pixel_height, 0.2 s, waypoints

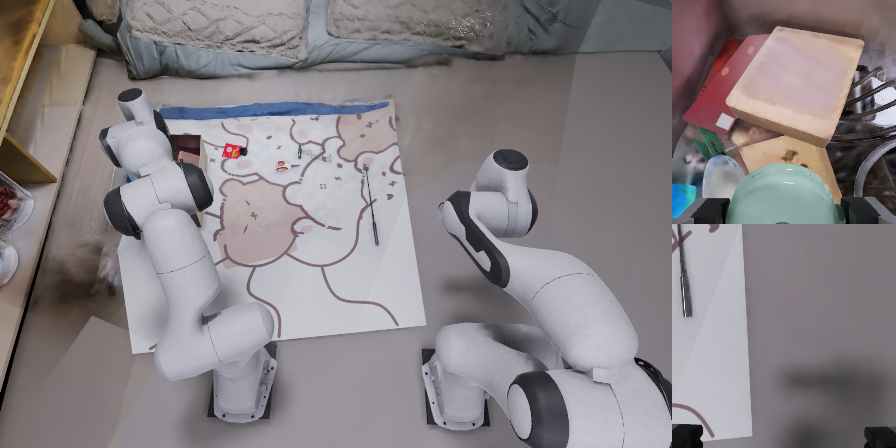R 366 909 484, 2 100 -2, 100 -2 -1, 78. L -576 1084 839, -2 100 -1, 45 0 -89, 52. Camera 1219, 1 88 47, 100 -1 0

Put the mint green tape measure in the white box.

L165157138501501498496
